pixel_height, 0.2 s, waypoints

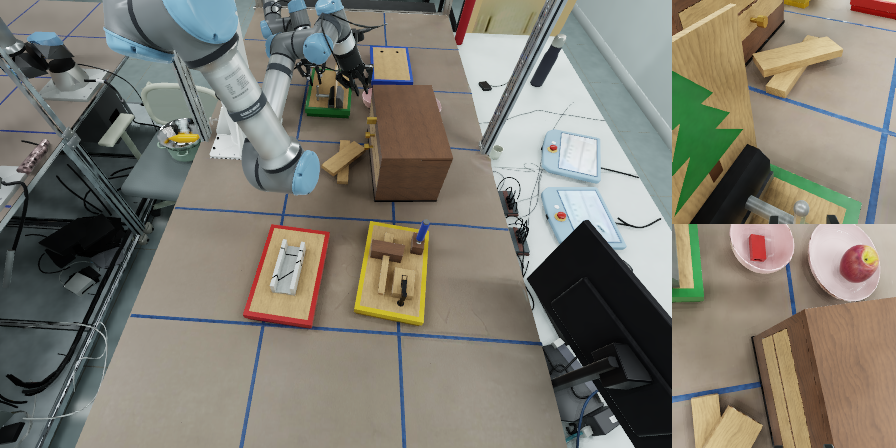R 102 736 1093, 39 92 5, 91 -37 -19, 31. L -77 881 1368, 25 71 -66, -93 0 -36, 36. Camera 1006, 1 82 57, 100 -1 0

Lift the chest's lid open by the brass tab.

R362099254517540492499 L316082124500500500501
